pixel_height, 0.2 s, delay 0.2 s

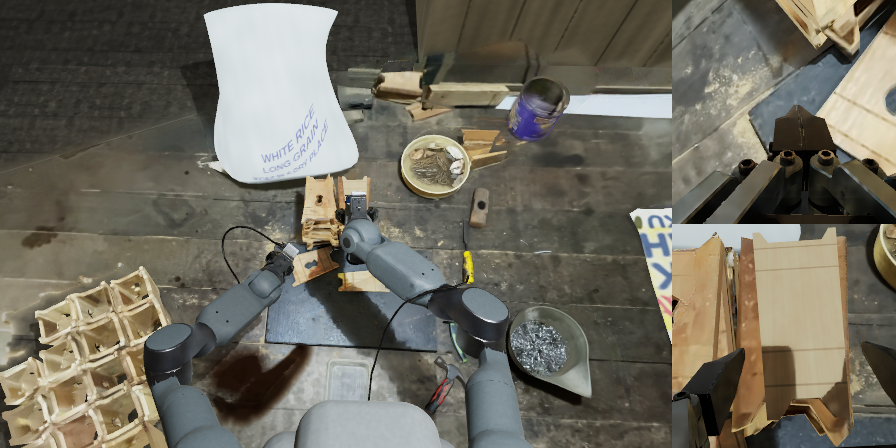R 45 1302 686, -1 75 67, 100 -1 2, 78. L -178 1459 608, 11 74 66, 78 34 -52, 0. Camera 1548, -1 90 44, 100 1 0

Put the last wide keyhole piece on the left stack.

R356207261500500500501 L287253089500500500500
